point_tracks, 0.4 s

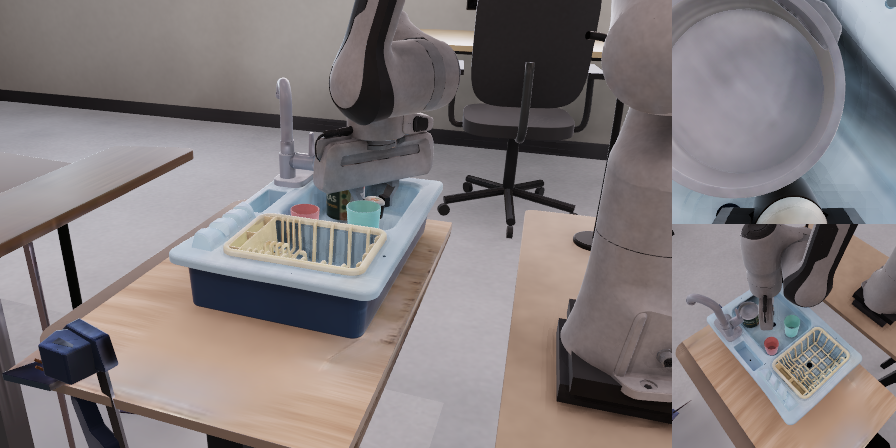R 60 -34 965, 0 92 39, 86 -20 46, 30. Camera 384, 0 -92 -39
0: (375.9, 127.8, 0.918)
1: (360.4, 205.3, 0.954)
2: (387.0, 199.5, 0.977)

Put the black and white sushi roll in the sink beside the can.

0: (375.8, 133.1, 0.922)
1: (361.0, 209.9, 0.958)
2: (386.4, 204.3, 0.980)
